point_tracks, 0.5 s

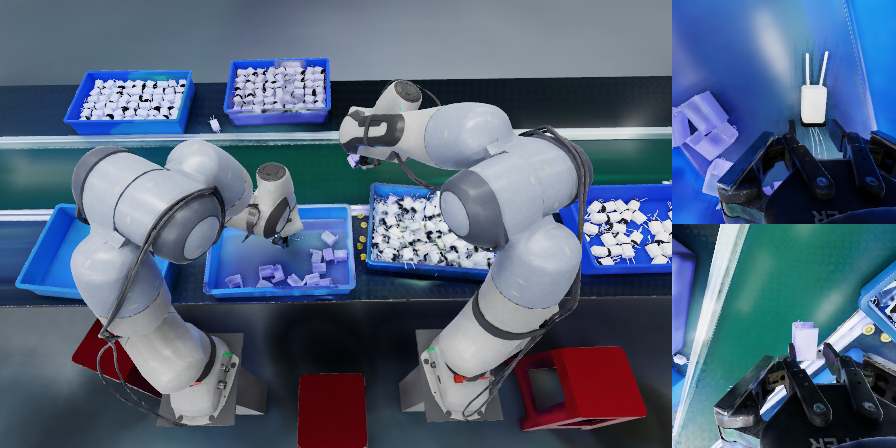R 57 -199 1169, -31 29 91, 53 84 -9, 38. L -151 45 1207, 0 50 87, 34 -82 47, 45. Camera 1097, -1 -49 -87
0: (369.6, 139.9, 1.060)
1: (349.4, 151.3, 1.172)
2: (359.6, 167.0, 1.167)
10: (283.8, 219.0, 1.103)
11: (292.4, 229.7, 1.222)
12: (284.3, 246.9, 1.192)

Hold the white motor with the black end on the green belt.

0: (369.6, 139.9, 1.061)
1: (352.7, 156.4, 1.170)
2: (356.3, 161.9, 1.168)
10: (283.9, 218.9, 1.103)
11: (289.9, 235.3, 1.212)
12: (287.5, 240.6, 1.203)
